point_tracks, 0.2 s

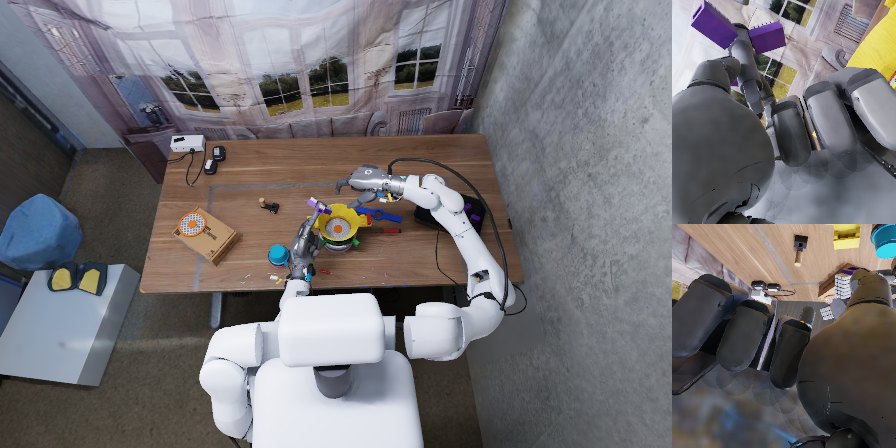R 31 -83 1197, -40 41 82, 63 77 -7, 47, tips -55 -140 231, -52 -197 234, -17 -148 130, 6 -146 128, 25 -145 122. L -78 -14 1218, 62 -76 -20, 0 -26 97, 17, tips -75 152 217, -76 177 217, -37 148 124, -17 150 123, 3 155 118. Camera 1335, -1 -46 -89
0: (362.2, 180.4, 1.099)
1: (338.8, 191.1, 1.200)
2: (351.8, 206.7, 1.195)
3: (-0.055, -0.140, 0.231)
4: (-0.052, -0.197, 0.234)
5: (-0.017, -0.148, 0.130)
6: (0.006, -0.146, 0.128)
7: (0.025, -0.145, 0.122)
10: (291.3, 246.5, 1.242)
11: (313.0, 218.5, 1.236)
12: (312.3, 221.1, 1.200)
13: (-0.075, 0.152, 0.217)
14: (-0.076, 0.177, 0.217)
15: (-0.037, 0.148, 0.124)
16: (-0.017, 0.150, 0.123)
17: (0.003, 0.155, 0.118)

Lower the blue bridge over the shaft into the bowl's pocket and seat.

0: (368.7, 180.9, 1.119)
1: (346.5, 189.0, 1.226)
2: (358.6, 208.0, 1.214)
3: (-0.057, -0.137, 0.232)
4: (-0.054, -0.202, 0.234)
10: (288.5, 243.3, 1.242)
11: (312.9, 218.4, 1.227)
12: (312.7, 220.3, 1.208)
